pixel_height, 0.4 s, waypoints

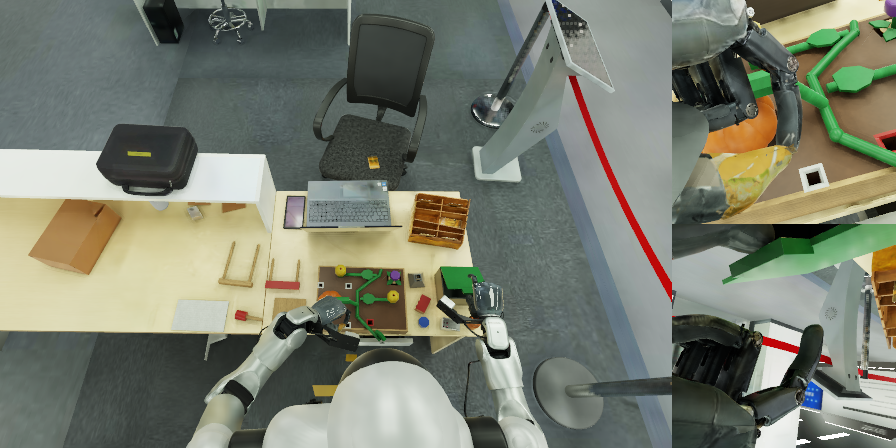R 431 1125 349, 1 77 64, 2 -64 77, 53, tips 25 101 130, 18 159 138, 2 107 74, -20 110 78, -39 109 74. L 23 1158 234, 31 92 -25, -50 -6 -86, 0, tips 56 -122 107, 53 -130 124, 28 -105 68, 7 -114 72, -12 -119 68. Camera 1291, -1 89 46, 100 1 0

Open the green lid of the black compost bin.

R472266217474500500504t500500500i500500500 L346325133500500500500t500500500i500501500
